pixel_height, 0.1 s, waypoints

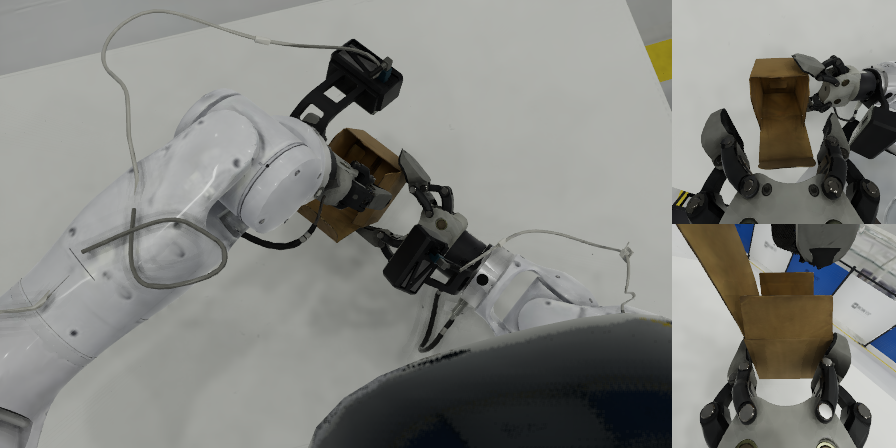R 46 895 299, -78 0 63, 56 -44 70, 93. L 8 812 297, 36 89 27, 75 -10 -66, 102. Camera 1025, 0 96 28, 100 0 0

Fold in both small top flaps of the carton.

R375190130500500500477 L351171183499500500459
